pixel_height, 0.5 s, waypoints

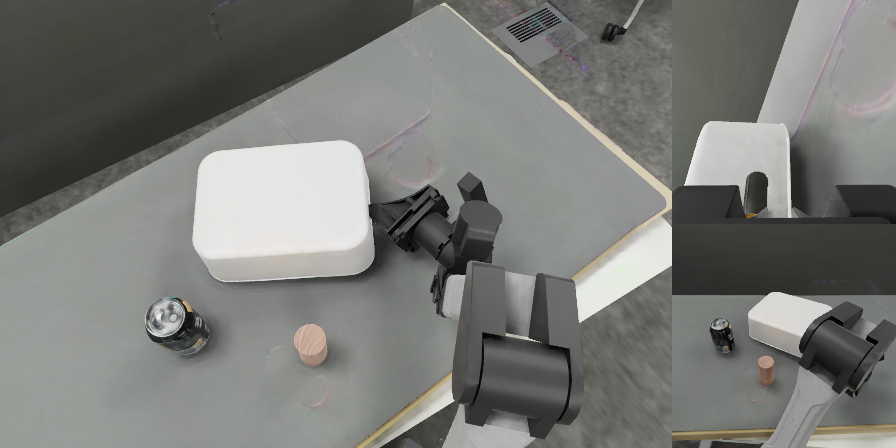R 55 715 353, -59 24 77, 40 92 1, 18. Camera 759, 0 91 42, 100 1 0

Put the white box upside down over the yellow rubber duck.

R372221038498499500482
